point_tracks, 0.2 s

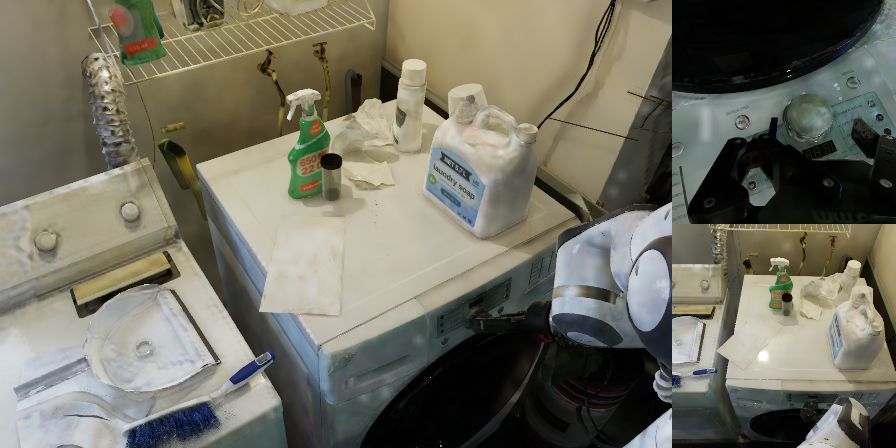R 312 197 1094, -53 16 83, -84 4 -54, 78. Camera 925, 0 -73 -69
0: (540.2, 320.8, 0.995)
1: (506.4, 318.5, 1.121)
2: (473.2, 325.0, 1.068)

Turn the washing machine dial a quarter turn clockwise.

0: (534.3, 321.8, 1.007)
1: (501.7, 318.8, 1.134)
2: (468.4, 325.5, 1.081)
